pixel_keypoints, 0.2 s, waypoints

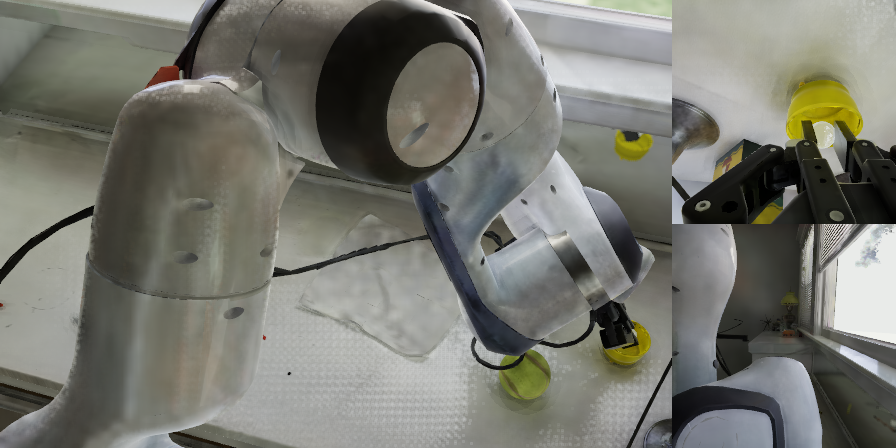R 371 139 988, 55 59 59, 5 -73 68, 20. Camera 873, 0 -67 -74

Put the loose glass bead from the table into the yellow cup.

R753585500791688494782634505
